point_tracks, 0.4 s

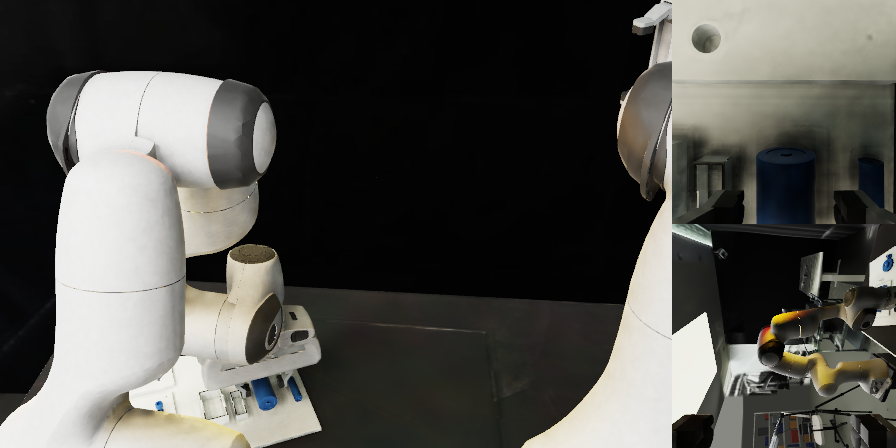R 370 -197 795, -92 29 -25, 10 82 57, 78. L -125 280 1123, 0 84 55, 94 -19 29, 50. Camera 880, 0 -84 -54
0: (713.1, 42.1, 0.826)
1: (644.2, 23.7, 0.767)
2: (630.9, 100.2, 0.823)
10: (259.6, 334.0, 1.058)
11: (283.4, 380.4, 1.133)
12: (244.2, 390.8, 1.113)

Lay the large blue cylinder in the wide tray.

0: (713.1, 42.0, 0.826)
1: (644.1, 23.7, 0.767)
2: (630.8, 100.1, 0.823)
10: (259.0, 334.4, 1.055)
11: (282.9, 381.1, 1.130)
12: (243.4, 391.6, 1.110)
